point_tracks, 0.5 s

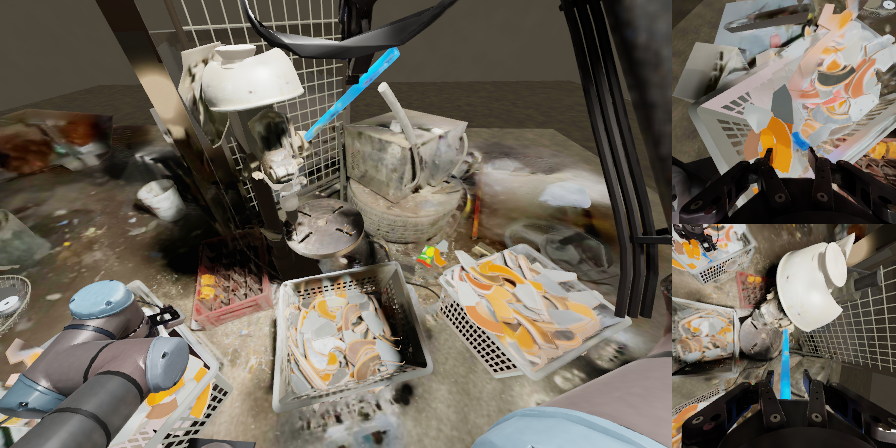R 24 -280 384, -6 22 97, -18 -96 20, 50. L -489 373 587, -19 77 61, -37 -63 68, 58. Camera 1016, -3 -72 -69
0: (361.5, -24.7, 0.268)
1: (353.2, 82.1, 0.377)
2: (345.8, 49.8, 0.392)
10: (137.8, 343.2, 0.513)
11: (157.0, 347.9, 0.613)
12: (151.3, 378.6, 0.560)

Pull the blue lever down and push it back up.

0: (361.5, -24.7, 0.268)
1: (353.3, 82.2, 0.377)
2: (345.8, 49.8, 0.392)
10: (130.8, 338.8, 0.496)
11: (152.8, 339.2, 0.606)
12: (143.9, 382.6, 0.532)
